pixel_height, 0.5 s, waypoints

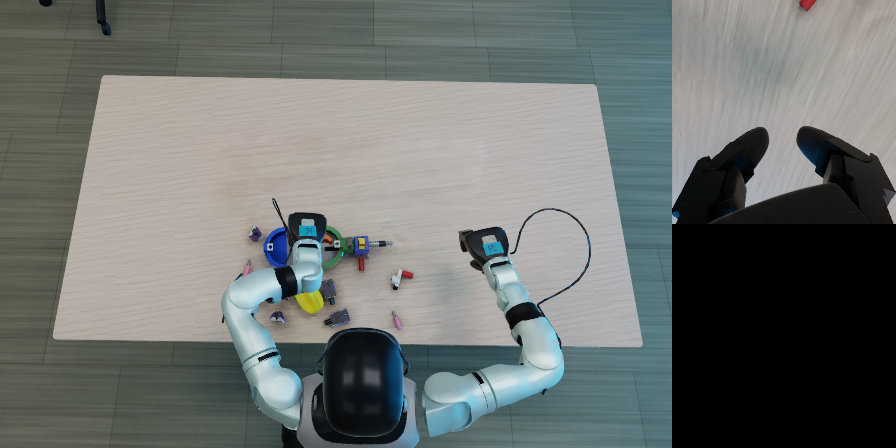R 329 1053 251, -2 100 0, -42 -1 91, 24, tips -11 66 126, -10 97 124, -47 42 56. L -44 1076 294, -1 100 -2, 23 2 97, 13, tips 9 70 124, 10 90 128, 46 40 54. Camera 1200, 1 95 30, 100 -1 0

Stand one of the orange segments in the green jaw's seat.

R470255147500500500506t500500500i500500500m500500500 L315239085502498501487t500500500i500500500
